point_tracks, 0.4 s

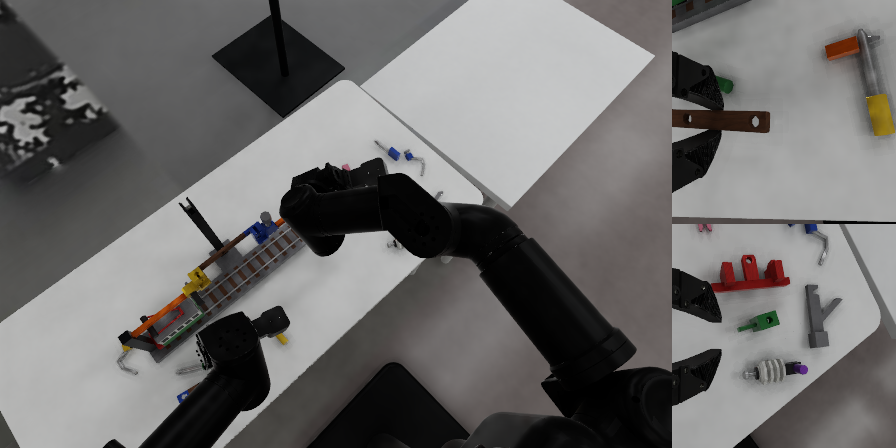R 76 -23 1024, 48 21 85, 17 93 -33, 27. L -249 331 937, -20 51 84, 49 79 -36, 18. Camera 1053, 0 -39 -92
0: (344.2, 202.3, 0.922)
1: (364.8, 206.0, 1.032)
2: (368.5, 223.3, 1.017)
10: (225.1, 357.3, 0.836)
11: (229.5, 377.8, 0.930)
12: (223.0, 362.5, 0.944)

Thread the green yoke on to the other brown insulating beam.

0: (348.9, 218.0, 0.962)
1: (371.1, 208.4, 1.065)
2: (380.6, 223.6, 1.051)
10: (225.0, 357.4, 0.836)
11: (227.9, 374.1, 0.933)
12: (224.4, 366.0, 0.940)
